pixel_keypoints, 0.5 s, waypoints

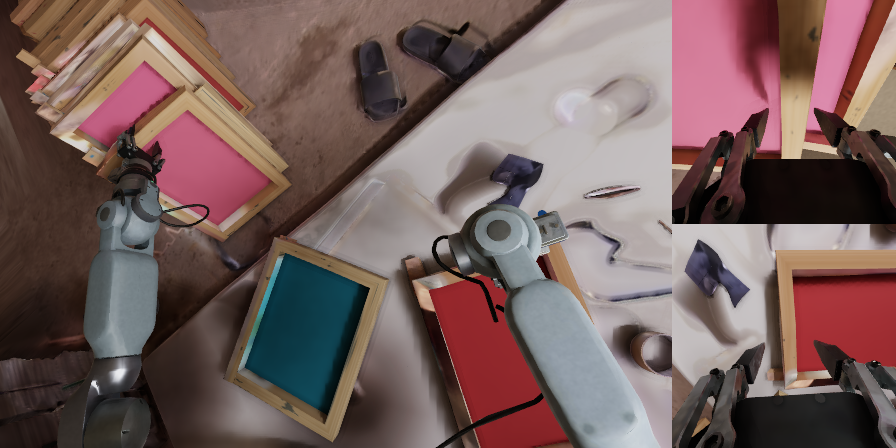R 319 72 727, 37 17 91, 27 92 -28, 70. L -470 -218 880, -24 -72 65, -51 -48 -72, 63. Camera 951, -31 -18 -93

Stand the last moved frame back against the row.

R658544500646520501665586499 L305444448295376450328413458
